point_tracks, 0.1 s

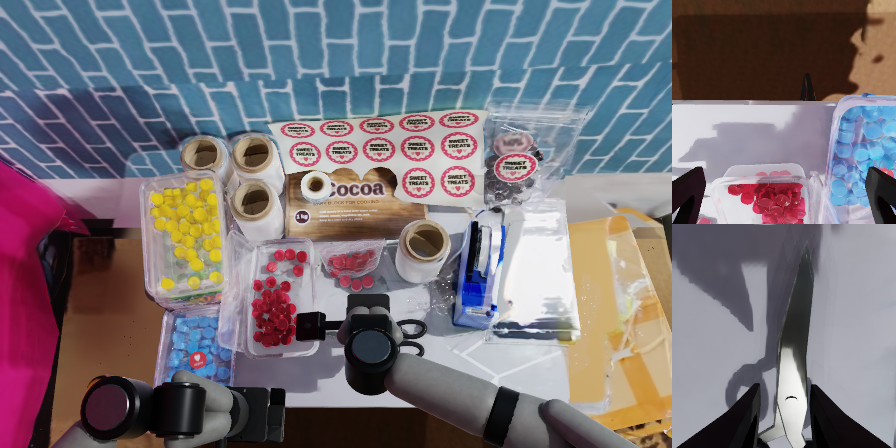R 53 187 926, 4 35 94, 1 -94 35, 27. L -131 272 797, 9 35 93, -100 1 9, 89. Camera 978, -4 -35 -93
0: (368.9, 323.6, 0.814)
1: (367.9, 351.4, 0.918)
2: (367.7, 322.7, 0.934)
10: (220.5, 412.7, 0.685)
11: (206.6, 414.3, 0.802)
12: (282.0, 416.2, 0.792)

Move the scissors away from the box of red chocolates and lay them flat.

0: (375.4, 326.2, 0.812)
1: (373.8, 350.7, 0.918)
2: (373.5, 329.4, 0.930)
10: (222.4, 403.0, 0.691)
11: (222.7, 404.8, 0.807)
12: (270.0, 406.3, 0.800)
